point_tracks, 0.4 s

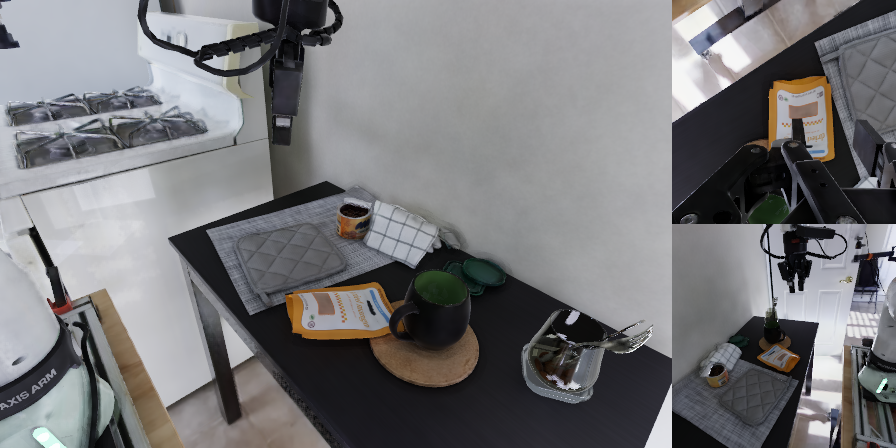R -66 -115 447, -15 81 57, -14 -59 80, 40. Camera 508, 1 -85 -53
0: (289.4, 15.9, 0.379)
1: (281.8, 138.4, 0.423)
2: (280.9, 119.1, 0.471)

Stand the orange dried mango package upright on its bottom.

0: (328.9, 50.9, 0.423)
1: (313.9, 157.7, 0.468)
2: (321.6, 139.4, 0.517)
